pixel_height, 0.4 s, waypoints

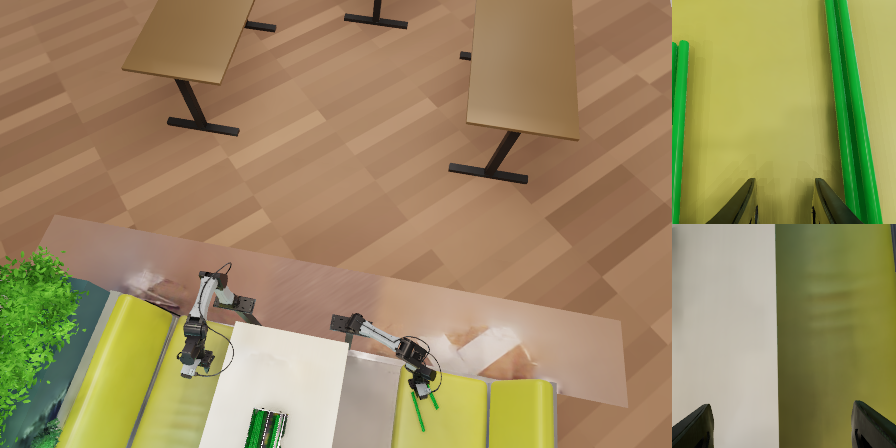R -579 1852 165, -11 82 -56, -98 0 19, 68. L 452 2407 86, 15 69 -70, -97 -3 -25, 29. Camera 2421, 0 91 41, 100 0 0

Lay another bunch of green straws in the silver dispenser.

R200369568500500500501 L419407052496501496510
